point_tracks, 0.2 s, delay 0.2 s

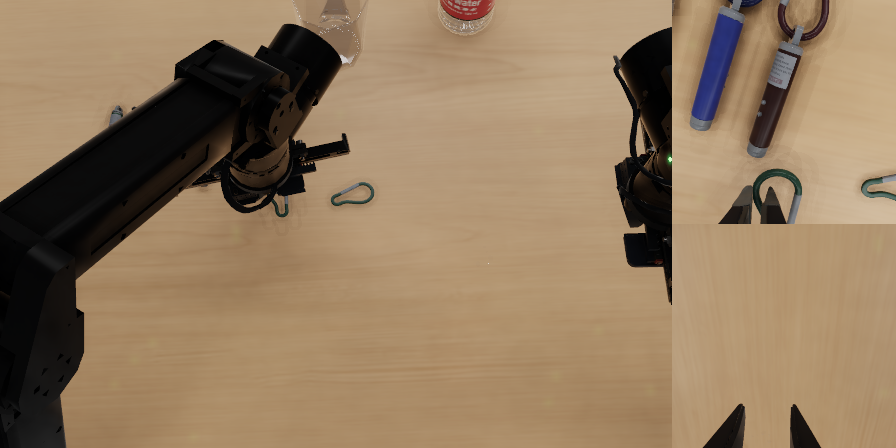R 275 9 795, 5 35 94, 1 94 -35, 19. L -72 -37 895, -1 22 98, 97 -21 6, 4. Camera 864, -5 -35 -94
0: (677.1, 183.0, 0.682)
1: (632.2, 214.2, 0.801)
2: (637.9, 254.3, 0.788)
10: (257.3, 153.4, 0.778)
11: (277.4, 185.9, 0.896)
12: (255.0, 190.7, 0.894)

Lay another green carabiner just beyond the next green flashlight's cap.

0: (677.2, 182.9, 0.682)
1: (632.1, 213.5, 0.801)
2: (638.0, 254.7, 0.787)
10: (171.8, 68.9, 0.806)
11: (206.0, 111.9, 0.923)
12: (187.4, 113.0, 0.924)
